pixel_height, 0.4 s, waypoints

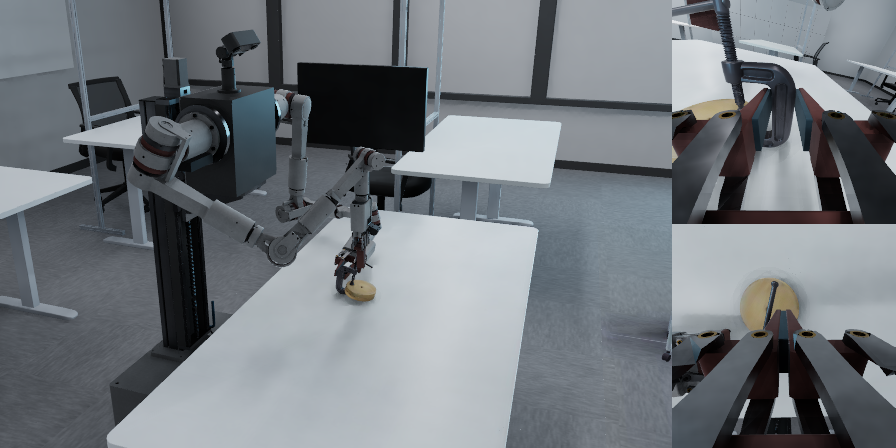R 72 745 1717, 1 100 0, -35 0 -94, 0. L 17 800 1768, -36 12 -92, -92 -20 33, 22. Camera 865, 0 34 94, 100 0 0

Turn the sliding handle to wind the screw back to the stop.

R365260120499500500500 L342273065499500500478
